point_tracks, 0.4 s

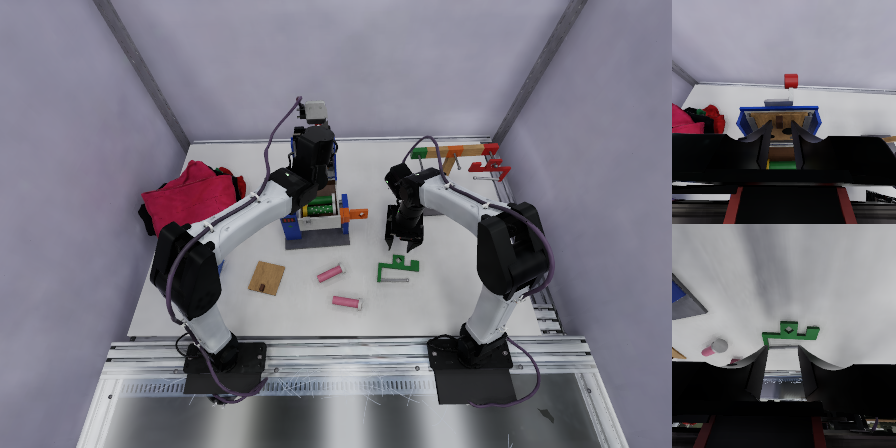R 179 61 879, -1 47 88, 99 13 -5, 46. L -55 -200 802, -5 -70 71, 100 -6 1, 30. Camera 860, -2 -51 -86
0: (408.6, 225.7, 0.774)
1: (387.6, 244.1, 0.881)
2: (411.0, 247.3, 0.878)
10: (315.0, 173.8, 0.717)
11: (324.5, 145.9, 0.803)
12: (305.0, 147.1, 0.802)

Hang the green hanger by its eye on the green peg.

0: (409.5, 229.1, 0.776)
1: (390.0, 248.6, 0.882)
2: (413.4, 251.7, 0.876)
10: (315.0, 173.8, 0.717)
11: (324.3, 145.9, 0.803)
12: (305.2, 147.0, 0.802)
